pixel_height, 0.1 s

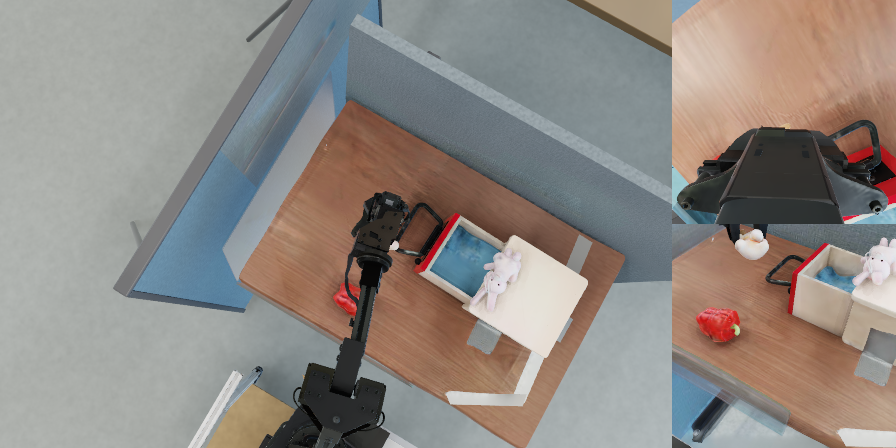R 73 1021 123, -4 100 1, 89 3 46, 35. Camera 1125, 0 99 12, 100 0 0

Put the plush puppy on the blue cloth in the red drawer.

R393227120502483501465
